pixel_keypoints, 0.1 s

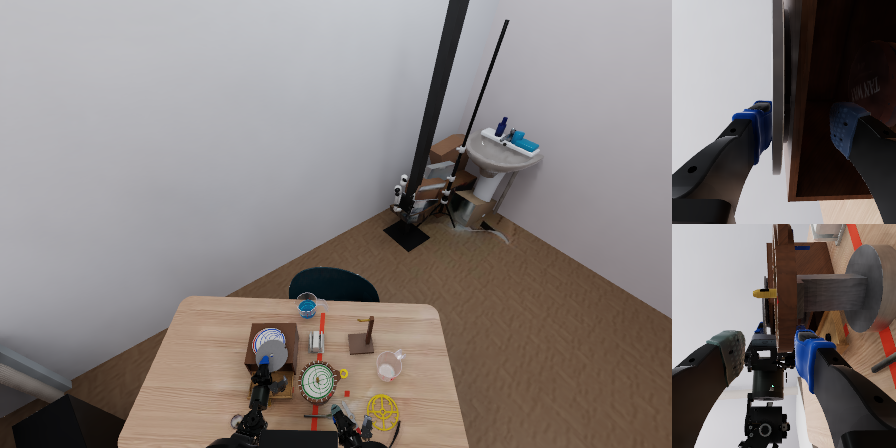R -3 593 934, -51 -56 66, 3 75 66, 35. L -245 490 1043, -1 -66 75, 1 75 66, 39. Camera 1204, 1 -71 -71

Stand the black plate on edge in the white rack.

R520838500499773497499784503 L424764490432714496429701489
